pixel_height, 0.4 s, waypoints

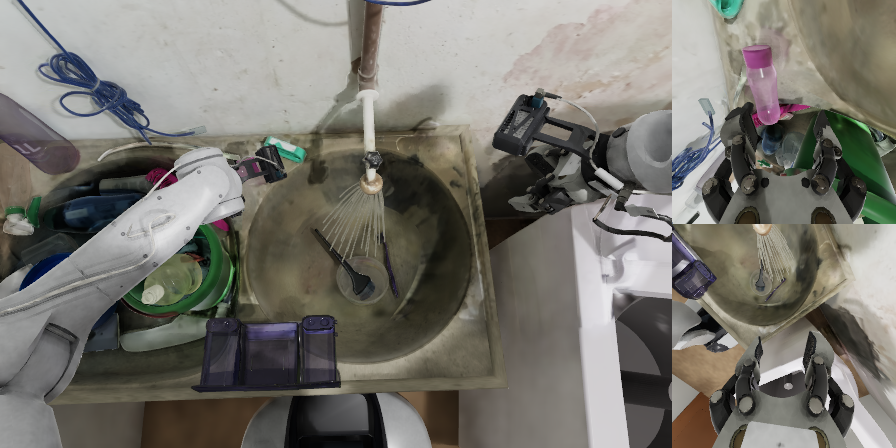R 269 519 217, -30 94 19, 57 1 82, 60. L -219 776 313, -12 93 35, 36 37 -86, 77. Camera 854, 0 96 30, 100 0 0

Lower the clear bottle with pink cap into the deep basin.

R526186334500500500501 L217178093505496504501
